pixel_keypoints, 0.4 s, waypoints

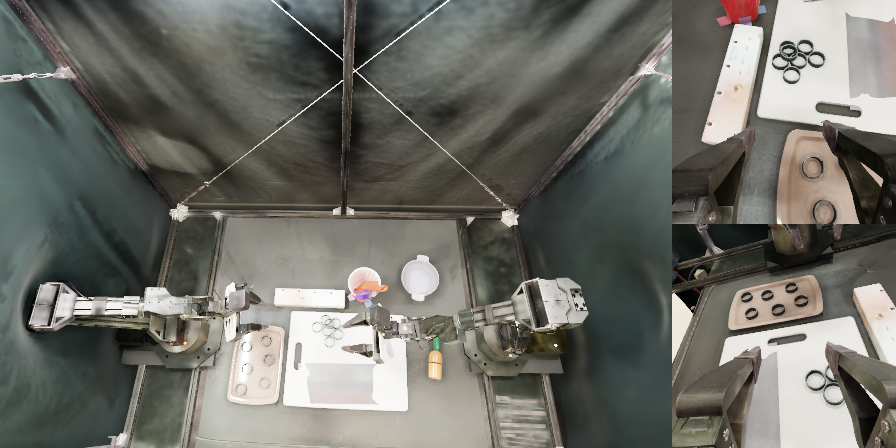R 25 307 1049, -95 17 26, 3 -78 63, 53. L -202 257 1091, 78 22 58, 14 85 -51, 55. Camera 1234, 0 -45 -89

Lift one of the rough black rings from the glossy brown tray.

R561669538518687516517650500 L403649495427682520431648513
